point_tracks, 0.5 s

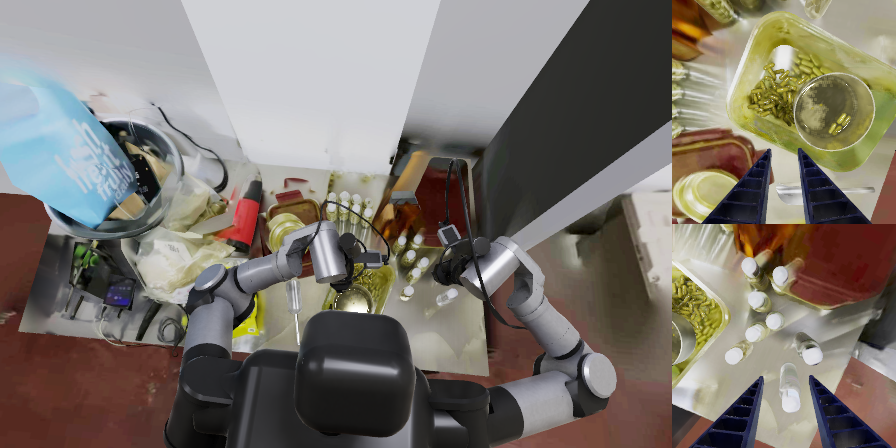R 286 117 1123, -10 6 99, 93 -34 12, 46. L 23 135 1173, 21 28 94, 9 95 -30, 28. Camera 1293, 1 -31 -95
0: (465.7, 271.6, 1.004)
1: (435.6, 274.1, 1.119)
2: (458.5, 265.0, 1.127)
10: (335.3, 265.6, 1.060)
11: (345.5, 283.0, 1.165)
12: (343.9, 265.5, 1.180)

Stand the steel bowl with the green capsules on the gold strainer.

0: (469.1, 269.2, 1.005)
1: (438.8, 272.2, 1.120)
2: (462.3, 263.5, 1.128)
10: (343.3, 274.5, 1.090)
11: (352.2, 291.0, 1.195)
12: (350.5, 274.0, 1.209)
